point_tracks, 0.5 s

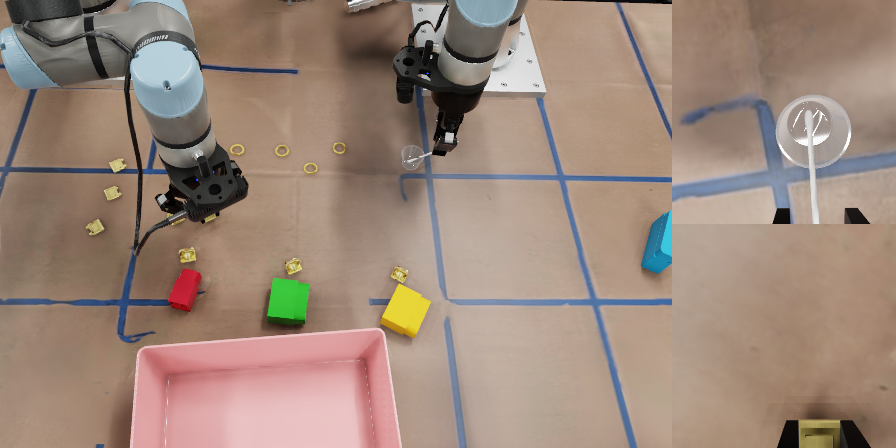R -209 -20 893, -5 49 87, -84 46 -31, 21. L 177 -136 933, -3 50 87, 15 -86 50, 26. Camera 804, 6 -49 -87
0: (194.4, 169.4, 0.788)
1: (218.4, 206.3, 0.899)
2: (195.7, 217.6, 0.887)
10: (455.4, 94.1, 0.829)
11: (440.8, 133.2, 0.945)
12: (439.3, 154.6, 0.922)

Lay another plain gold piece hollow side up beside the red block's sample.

0: (195.6, 172.8, 0.798)
1: (216.5, 210.1, 0.907)
2: (199.4, 218.6, 0.898)
10: (450.6, 101.2, 0.844)
11: (434.4, 140.5, 0.957)
12: (433.4, 158.0, 0.938)
